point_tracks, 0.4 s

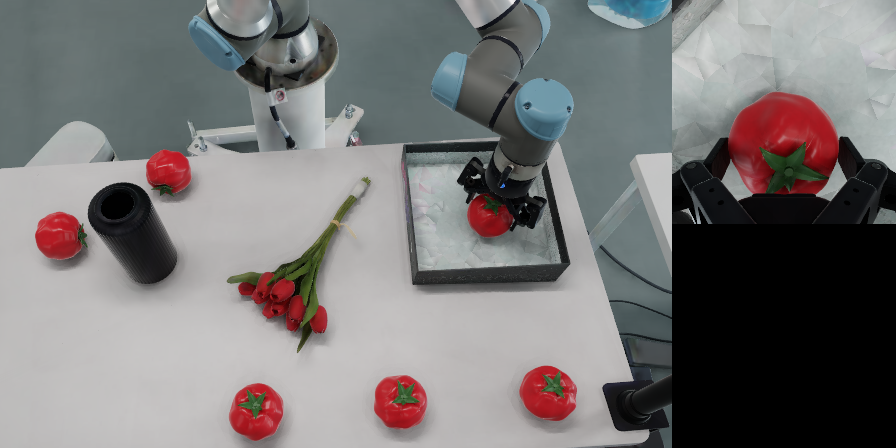R 278 -18 1073, -1 47 88, -78 -55 29, 88. Camera 973, 1 -47 -88
0: (508.5, 177.8, 0.967)
1: (517.2, 230.7, 1.057)
2: (465.6, 197.8, 1.088)

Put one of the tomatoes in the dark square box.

0: (508.7, 178.6, 0.969)
1: (507.0, 225.0, 1.065)
2: (474.9, 204.4, 1.084)
